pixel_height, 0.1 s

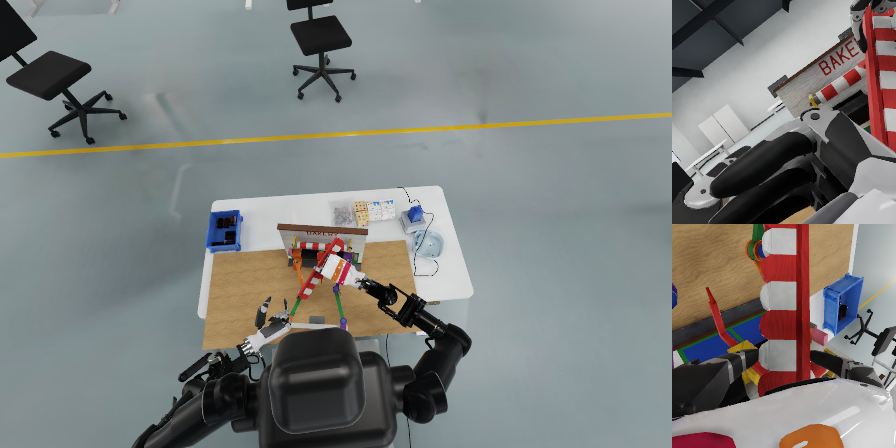R -53 1030 385, -59 73 35, -76 -64 7, 39, tips -25 115 190, -27 173 197, -32 130 140, -50 131 137, -69 135 136. L -200 1037 279, 4 -16 99, 81 58 6, 48, tips 26 114 192, 27 179 197, 33 132 138, 50 134 137, 68 137 134. Camera 1314, 0 87 49, 100 0 0

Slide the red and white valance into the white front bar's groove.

R321270284500500500461t500500500 L290297274495504504506t500500500i500499500
